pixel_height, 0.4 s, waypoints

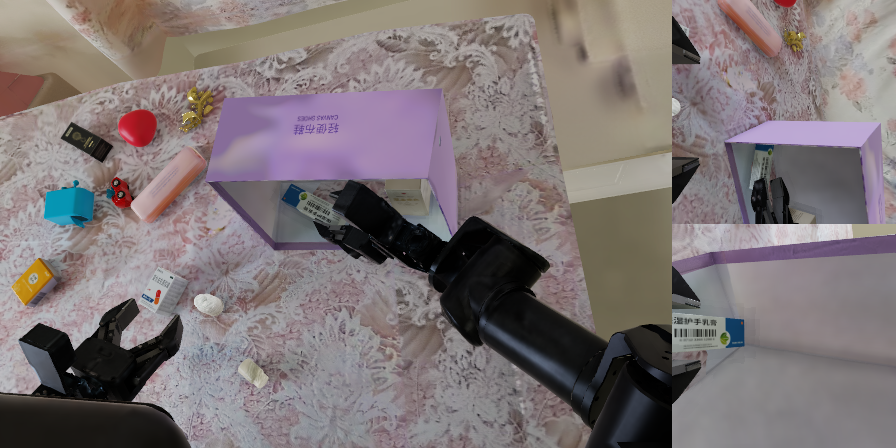R -246 846 307, -77 40 49, 53 0 85, 40. L -463 725 138, 29 53 80, 94 0 -34, 70. Camera 890, -26 91 31, 96 27 0

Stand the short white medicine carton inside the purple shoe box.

R358270089503514505499 L153296143453505521499
